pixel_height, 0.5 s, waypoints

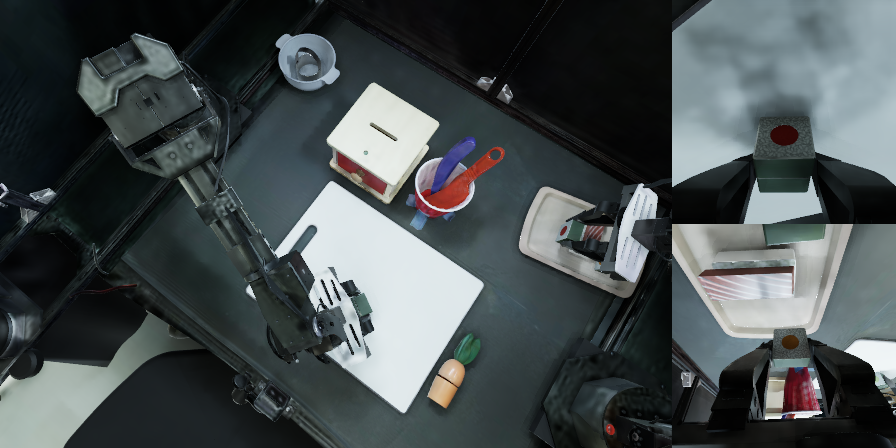R 404 635 138, -33 93 15, -43 -1 -90, 36. L 33 672 14, 35 92 16, -41 -1 91, 35. Camera 703, -2 97 24, 100 2 0

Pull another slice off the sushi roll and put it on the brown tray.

R557238031500500501464 L360305031500500500517
